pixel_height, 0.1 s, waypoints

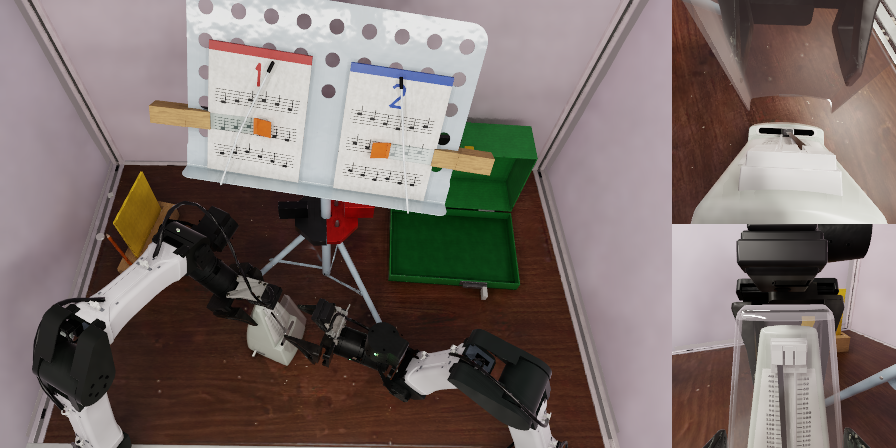R -67 959 369, -93 -3 36, 36 -1 93, 64. L -145 967 403, 60 76 -23, -36 0 -93, 60. Camera 1113, 1 85 53, 100 -1 0

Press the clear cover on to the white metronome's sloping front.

R291323139498501495459 L258309146499499500460
